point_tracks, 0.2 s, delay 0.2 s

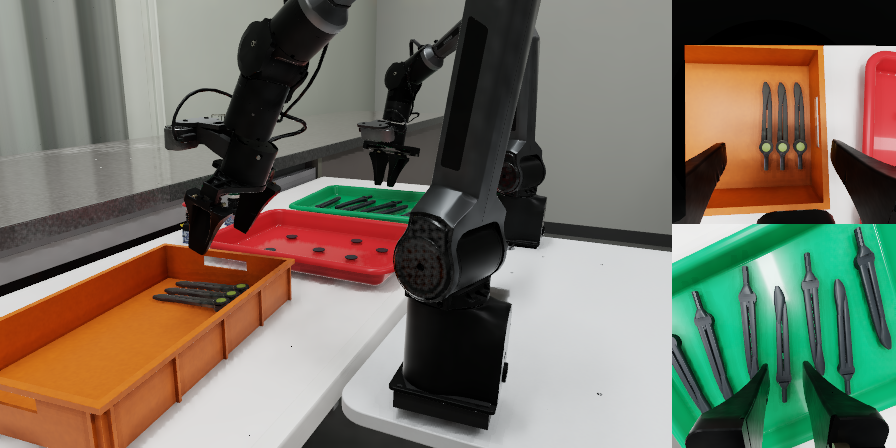R 108 -99 1195, -16 98 13, -71 -21 67, 28. L -143 7 678, -38 84 38, 33 -25 91, 100. Camera 293, 0 -96 -27
0: (394.1, 125.7, 1.179)
1: (393.0, 181.4, 1.179)
2: (376.3, 178.0, 1.211)
10: (253.6, 144.0, 0.633)
11: (245.7, 218.0, 0.732)
12: (195.6, 242.9, 0.623)

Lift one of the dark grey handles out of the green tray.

0: (394.4, 133.9, 1.184)
1: (393.4, 189.2, 1.183)
2: (376.7, 185.8, 1.215)
10: (253.7, 144.0, 0.633)
11: (245.8, 218.0, 0.732)
12: (195.5, 242.8, 0.623)
